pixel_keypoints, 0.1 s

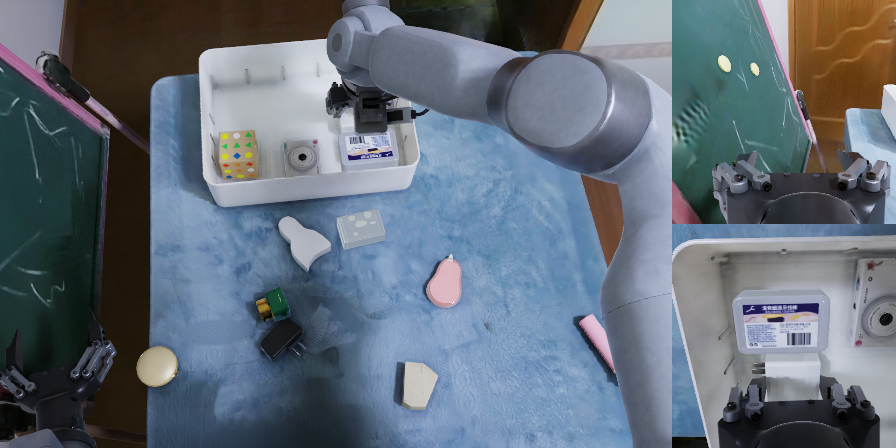R 34 -178 1172, -4 13 99, -99 10 -5, 57. L -355 124 920, -29 -69 66, 95 -28 13, 90. Camera 1016, 0 -43 -90

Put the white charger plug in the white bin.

R527304506549335505493342505
